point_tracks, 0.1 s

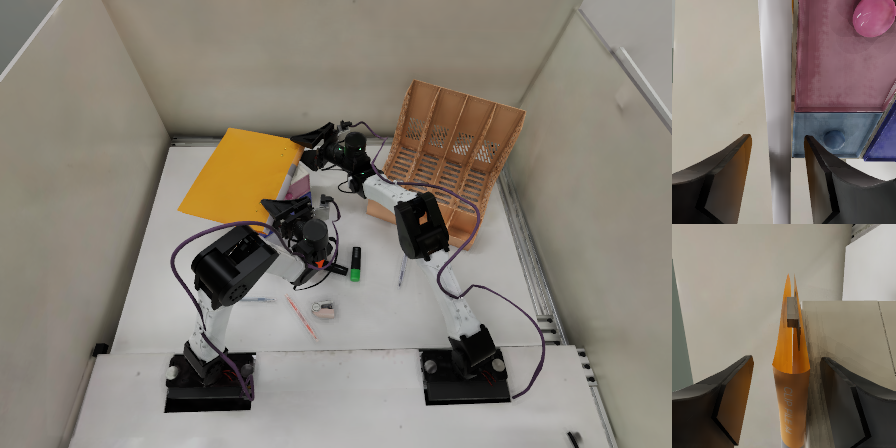R -112 -226 1066, -84 -47 28, -2 54 84, 54. L -174 -43 957, -60 -69 41, -2 53 85, 46. Camera 969, 1 -52 -85
0: (332.0, 163.3, 1.033)
1: (296.2, 136.3, 1.035)
2: (298.1, 154.7, 1.097)
10: (294.5, 240.2, 0.908)
11: (270.4, 214.5, 0.985)
12: (267.1, 200.1, 0.929)

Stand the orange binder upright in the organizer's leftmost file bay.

0: (332.0, 163.3, 1.033)
1: (296.3, 136.8, 1.036)
2: (298.0, 154.2, 1.096)
10: (294.4, 240.4, 0.909)
11: (270.6, 214.0, 0.984)
12: (267.4, 200.7, 0.932)
